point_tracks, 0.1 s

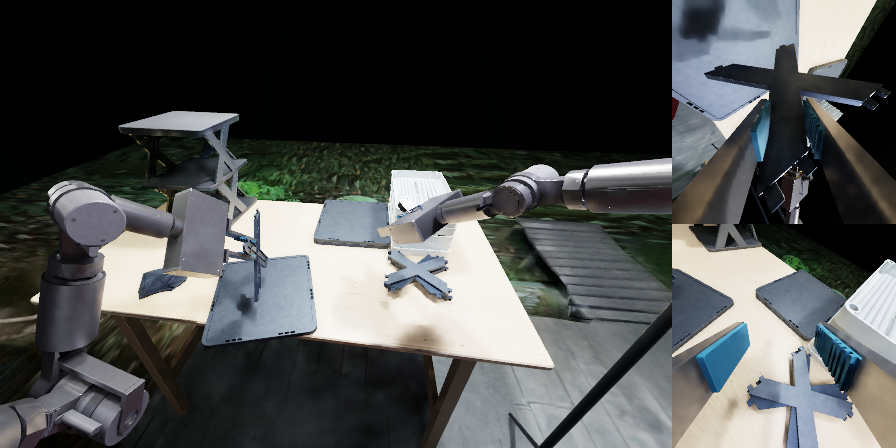R 140 3 680, -40 13 91, 79 -46 41, 58. L -191 54 602, 47 28 84, -5 -94 34, 29. Base. Camera 545, 0 -84 -54
0: (426.5, 217.8, 0.571)
1: (381.4, 232.6, 0.664)
2: (403.6, 217.9, 0.696)
10: (199.9, 235.5, 0.501)
11: (249.0, 238.1, 0.610)
12: (247.7, 259.9, 0.593)
base: (0.000, 0.000, 0.000)

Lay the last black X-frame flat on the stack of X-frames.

0: (426.6, 217.7, 0.571)
1: (381.4, 232.5, 0.664)
2: (403.7, 217.8, 0.696)
10: (199.9, 235.5, 0.501)
11: (248.6, 244.4, 0.605)
12: (248.1, 253.3, 0.598)
base: (-0.005, -0.009, -0.015)
